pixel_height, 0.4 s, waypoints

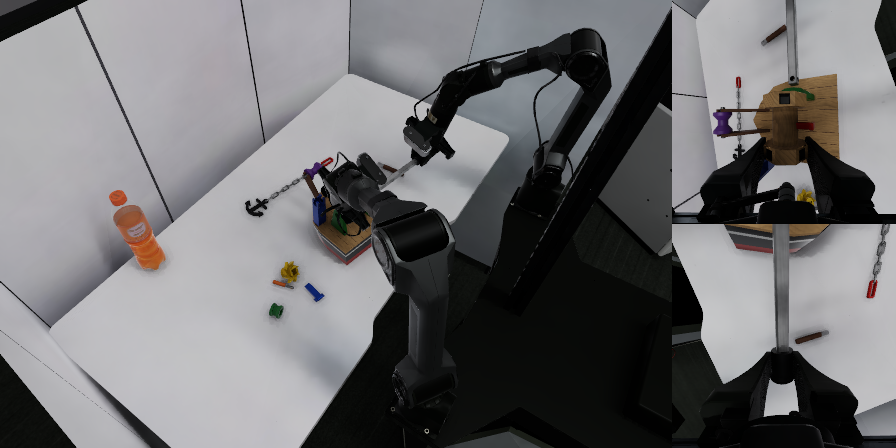R 212 822 873, -20 98 4, -66 -17 73, 25. L 14 802 696, 0 87 50, 60 40 -69, 50. Camera 937, 0 78 62, 100 0 0

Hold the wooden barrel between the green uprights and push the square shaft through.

R420157115500500500485 L344211118498498498487
